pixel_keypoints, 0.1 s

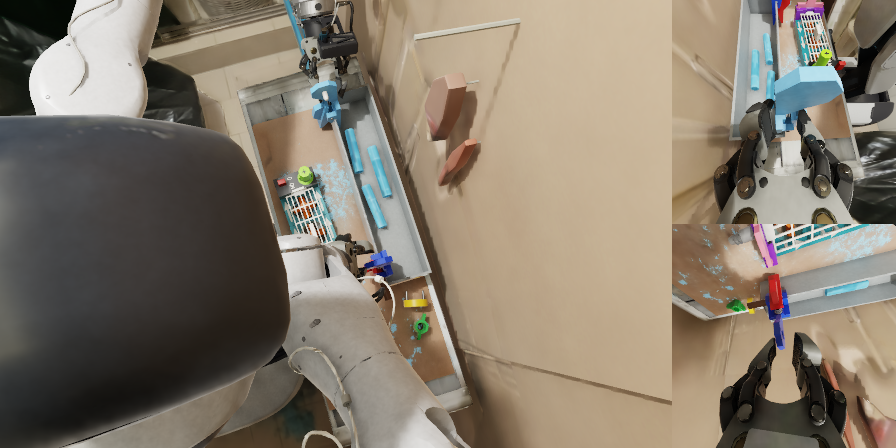R 41 64 858, 37 -1 93, -15 -99 5, 23. L -13 -259 1003, 17 92 35, -97 22 -11, 29. Camera 1056, 0 -19 -98

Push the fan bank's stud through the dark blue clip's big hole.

R494550496512558505515517497 L483214500489310502498307498
